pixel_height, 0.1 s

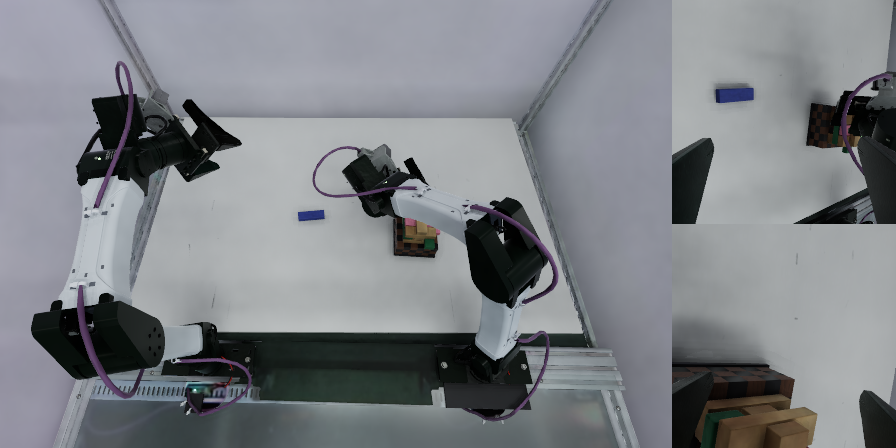R 190 737 489, 51 54 67, 72 -70 2, 92. L -240 553 475, 44 51 74, 69 -72 9, 92. Camera 852, -1 88 48, 100 1 0

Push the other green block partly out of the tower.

R415197117505504493500 L222152299
